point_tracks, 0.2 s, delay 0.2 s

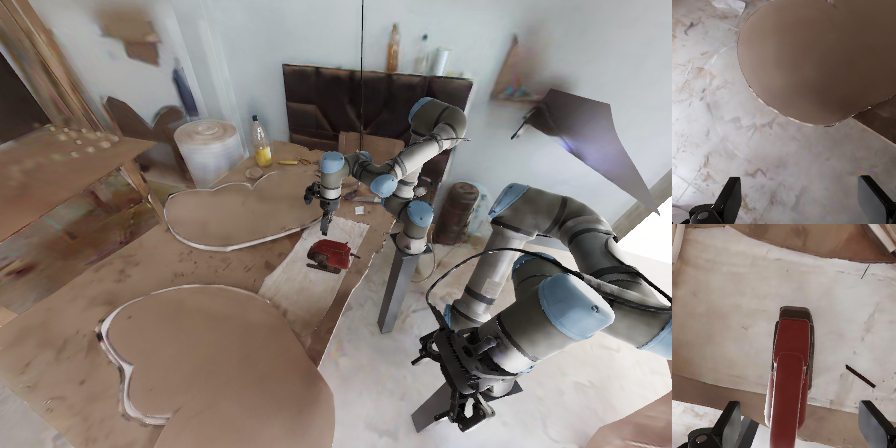R -36 15 1067, -9 73 68, 21 -65 73, 88. L 171 318 498, -48 70 53, -23 -68 69, 88. Camera 1005, 0 -72 -70
0: (329.4, 204.9, 0.985)
1: (323.9, 236.7, 1.028)
2: (330.2, 219.3, 1.106)
10: (472.5, 363.4, 0.435)
11: (412.9, 360.3, 0.536)
12: (439.4, 423.6, 0.461)

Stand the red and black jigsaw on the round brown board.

0: (327.5, 217.6, 1.006)
1: (323.6, 247.8, 1.053)
2: (332.3, 229.8, 1.126)
